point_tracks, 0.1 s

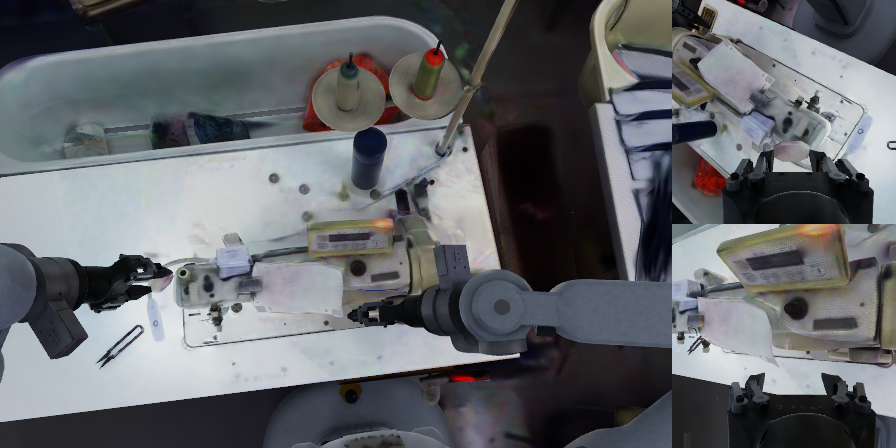R 54 154 936, -50 17 85, 86 1 51, 69. L -277 90 853, 35 7 94, -74 63 23, 42. Camera 1170, 0 -27 -96
0: (410.8, 311.4, 0.835)
1: (345.4, 315.7, 0.914)
2: (388.4, 312.0, 0.959)
10: (101.1, 284.2, 0.741)
11: (145.7, 293.4, 0.860)
12: (172.1, 269.1, 0.846)

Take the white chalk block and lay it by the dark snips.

0: (409.2, 316.3, 0.845)
1: (351.9, 318.2, 0.938)
2: (397.7, 313.3, 0.972)
10: (100.9, 284.1, 0.747)
11: (145.2, 284.0, 0.865)
12: (154.9, 277.3, 0.862)
